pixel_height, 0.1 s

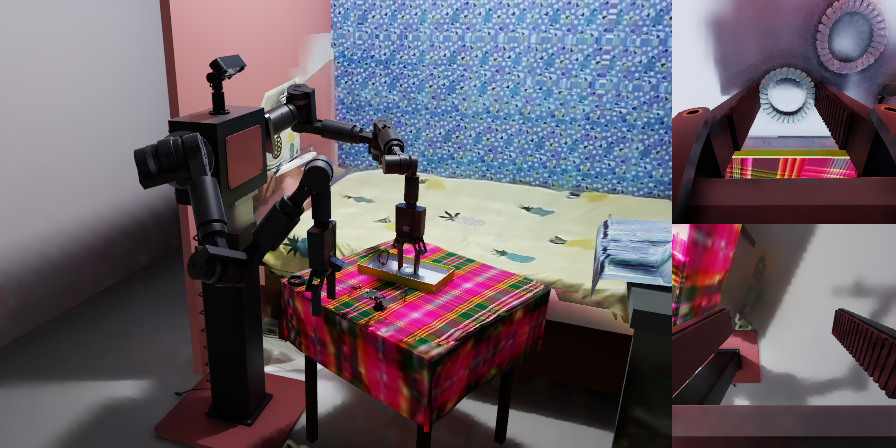R -29 710 1335, 2 100 0, -35 0 -94, 86. L 242 829 1839, 0 100 0, -83 0 56, 51. Camera 847, 0 34 94, 100 0 0

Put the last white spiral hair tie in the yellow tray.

R324308137500500500500 L408268018500500500496
